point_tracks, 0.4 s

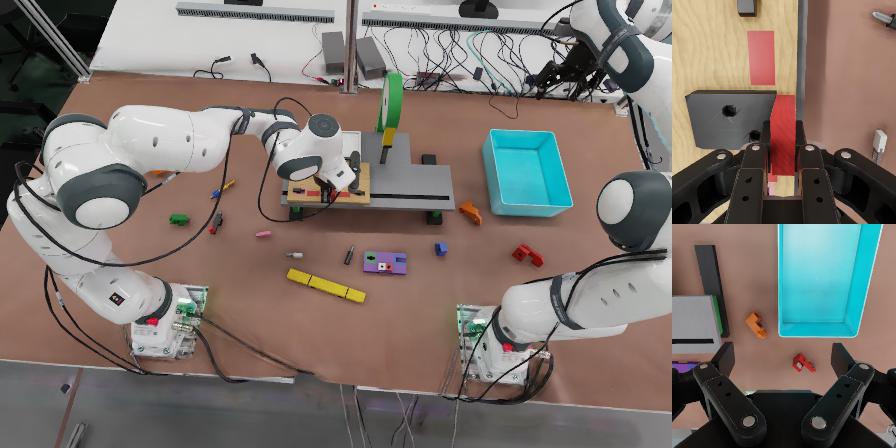R 589 -335 904, -1 48 88, 100 4 -1, 88. L -29 -93 1074, -1 37 93, -4 93 -37, 17. Camera 1113, 1 -41 -91
0: (583.8, 58.9, 0.799)
1: (534.6, 98.9, 0.905)
2: (574.9, 100.2, 0.904)
10: (326.1, 176.0, 0.963)
11: (326.5, 200.1, 1.068)
12: (327.1, 189.6, 1.081)

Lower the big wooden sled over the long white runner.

0: (583.8, 58.9, 0.799)
1: (534.6, 98.9, 0.905)
2: (574.9, 100.2, 0.903)
10: (326.3, 176.0, 0.963)
11: (326.5, 201.9, 1.065)
12: (327.3, 187.8, 1.084)
